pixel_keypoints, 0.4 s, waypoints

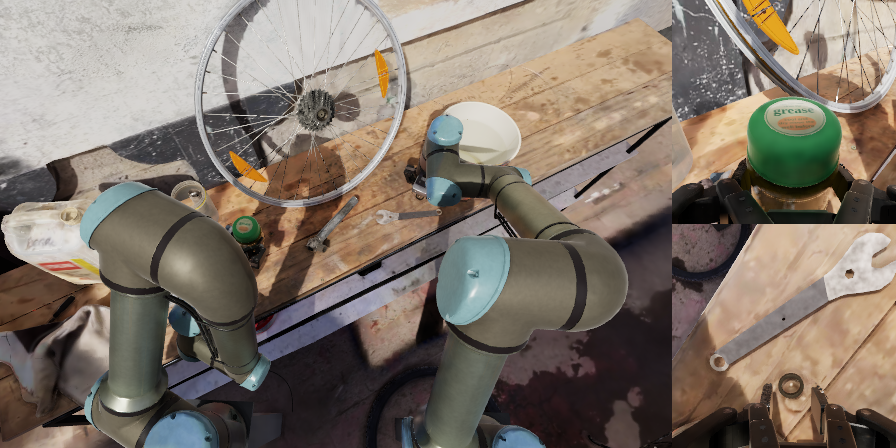R 260 -100 1124, 3 35 94, -88 -43 19, 37. L -239 37 1012, 21 -51 83, 97 23 -10, 73. Camera 991, 1 -44 -90

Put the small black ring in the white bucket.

R592426514592459514578450512 L387583483432568466421547475
